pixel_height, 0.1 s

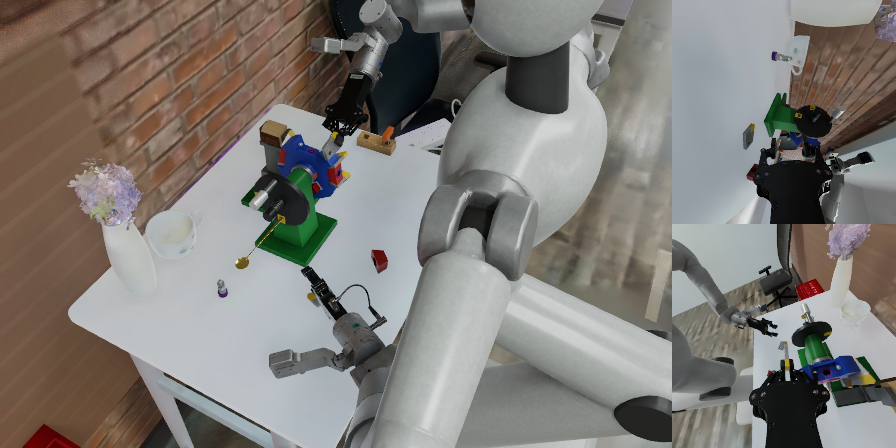R -2 726 895, -36 53 -77, -78 28 56, 7. L -46 888 670, -45 24 86, -31 -94 10, 47. Camera 983, 0 73 68, 100 0 0

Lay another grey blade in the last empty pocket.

R332132253498494501493 L313283095500500500502
